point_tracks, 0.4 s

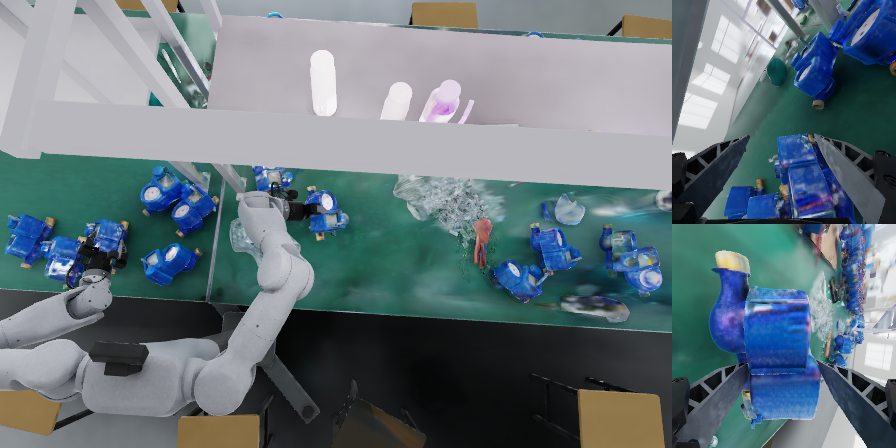R -58 -37 1321, 75 4 66, 66 -16 -74, 72. L -764 45 1277, -18 -76 63, 58 43 69, 82. Camera 1433, 0 -20 -98
0: (290.6, 211.3, 1.242)
1: (311.3, 215.8, 1.355)
2: (327.9, 211.0, 1.287)
10: (100.5, 267.1, 1.202)
11: (122.8, 243.4, 1.312)
12: (92.6, 231.0, 1.242)

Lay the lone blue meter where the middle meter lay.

0: (291.1, 211.1, 1.265)
1: (315.1, 216.0, 1.361)
2: (324.1, 213.9, 1.322)
10: (100.5, 267.1, 1.202)
11: (122.8, 243.5, 1.312)
12: (92.6, 231.0, 1.242)
